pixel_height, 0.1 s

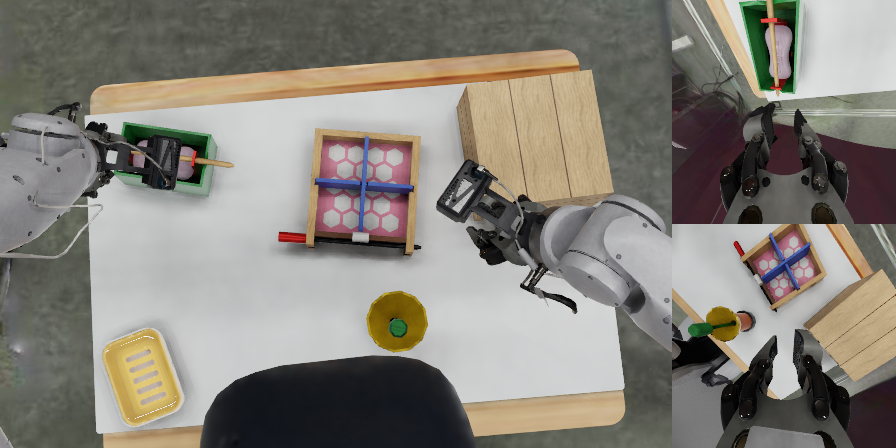R 186 1124 192, -44 86 26, 57 4 82, 21. L -317 1183 291, 4 96 26, -15 26 -95, 24. Camera 1345, 0 99 17, 100 0 0

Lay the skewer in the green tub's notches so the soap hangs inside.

R479224221500500500501 L088165181500499500499
